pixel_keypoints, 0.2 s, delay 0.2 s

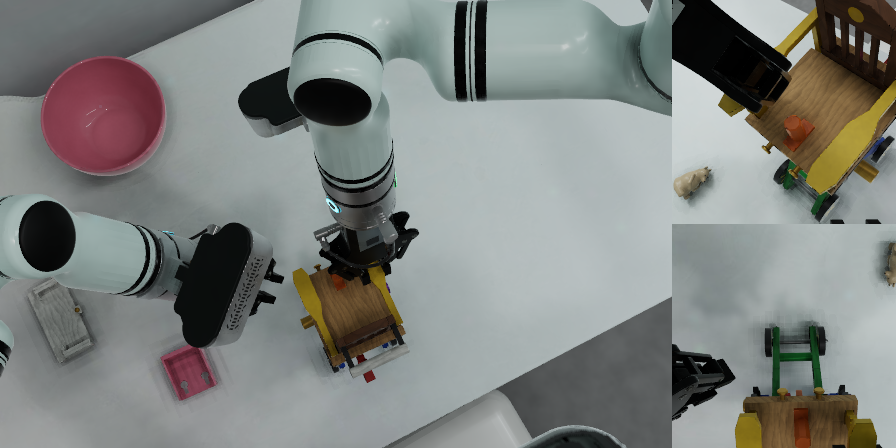R 36 43 783, 11 45 89, 91 -40 10, 15. L -71 64 827, 46 17 87, -37 93 1, 15. Camera 949, 0 -23 -97

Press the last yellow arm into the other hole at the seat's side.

R528483510528573510546561508 L361572500426613500437572500
